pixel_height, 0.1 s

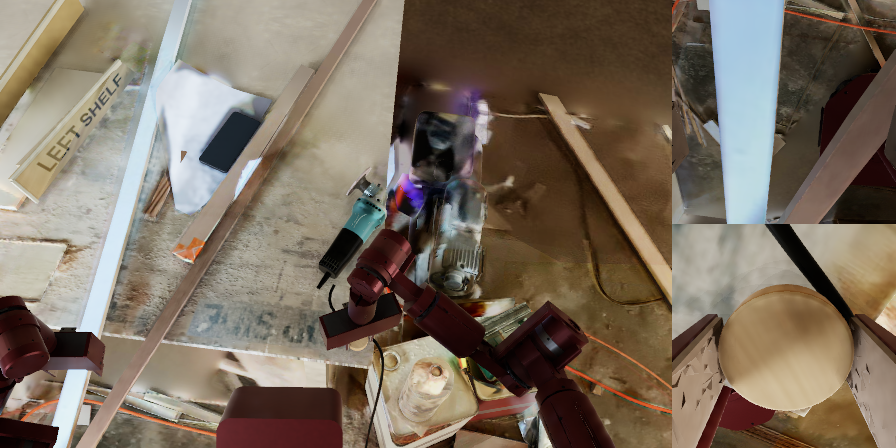R 51 1149 360, 0 100 1, 94 0 34, 42. L -463 1099 287, -1 100 -2, 100 1 1, 74. Camera 1180, 1 88 47, 100 -1 0

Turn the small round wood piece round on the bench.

R352335030500518500458 L077368081
